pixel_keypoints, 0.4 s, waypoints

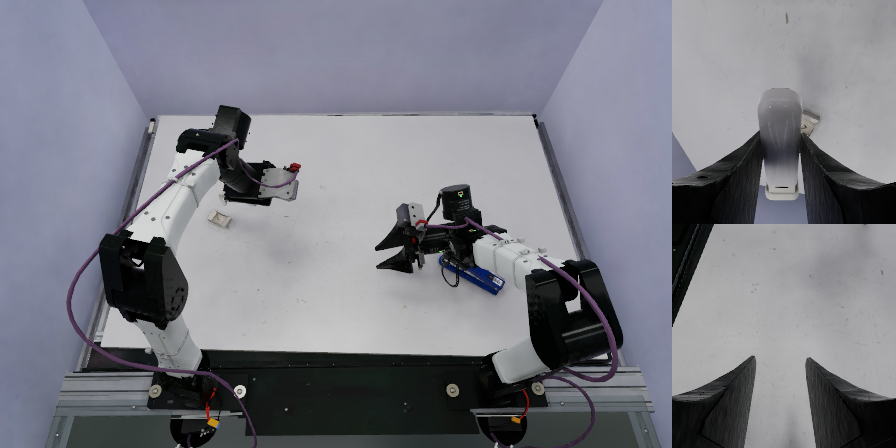R 97 68 926, -97 17 18, -5 -85 52, 42. L -189 -69 958, 31 26 91, -14 96 -22, 28. Camera 951, -1 -51 -86

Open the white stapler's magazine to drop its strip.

R600536497545568492542532488 L380413532388464524393455523
